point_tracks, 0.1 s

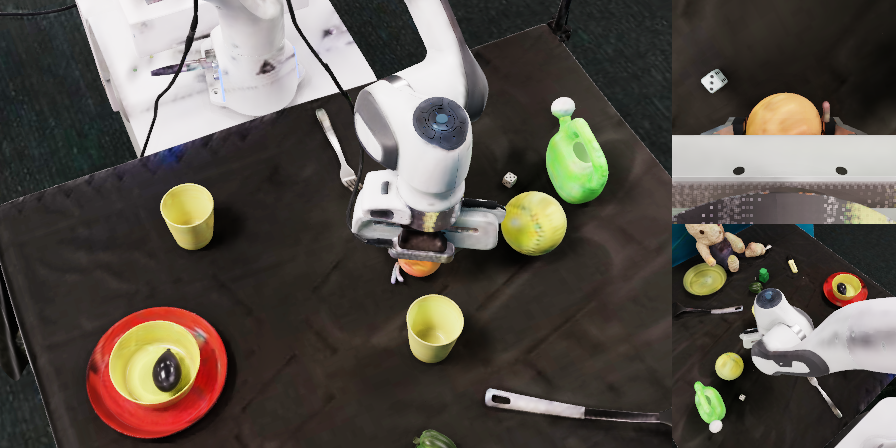R 123 34 1268, -1 55 83, 99 9 -5, 64. Camera 1126, 0 -55 -84
0: (429.2, 199.6, 1.168)
1: (392.0, 244.9, 1.271)
2: (450.7, 250.3, 1.266)

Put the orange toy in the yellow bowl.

0: (430.4, 190.8, 1.150)
1: (394.6, 236.9, 1.253)
2: (449.9, 242.1, 1.249)
